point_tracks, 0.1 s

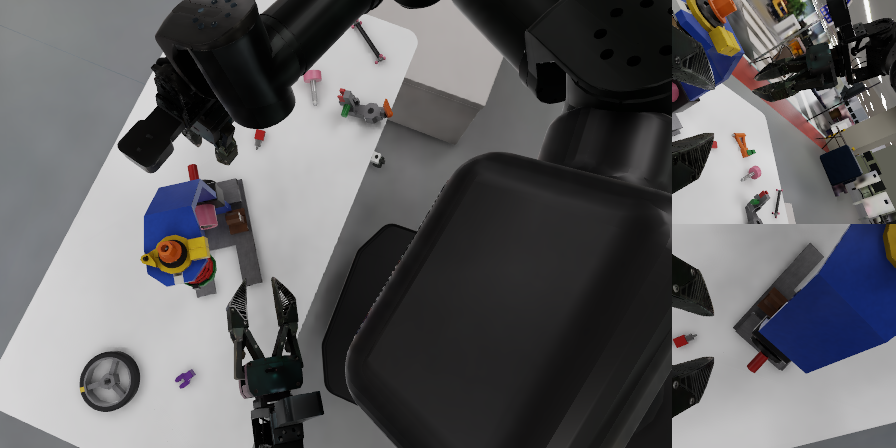R -219 -129 722, -22 24 95, -81 -58 -4, 40. L -121 93 651, -18 -91 37, 89 1 45, 43. Camera 958, 0 -18 -98
0: (204.4, 116.4, 0.609)
1: (224.3, 159.9, 0.723)
2: (195.9, 139.6, 0.721)
10: (268.2, 362.3, 0.607)
11: (278.3, 282.1, 0.666)
12: (239.2, 284.3, 0.637)

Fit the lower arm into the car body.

0: (216.0, 107.7, 0.634)
1: (229.8, 152.1, 0.747)
2: (204.9, 130.1, 0.746)
10: (277.9, 349.2, 0.600)
11: (292.2, 271.8, 0.665)
12: (255.0, 269.1, 0.635)
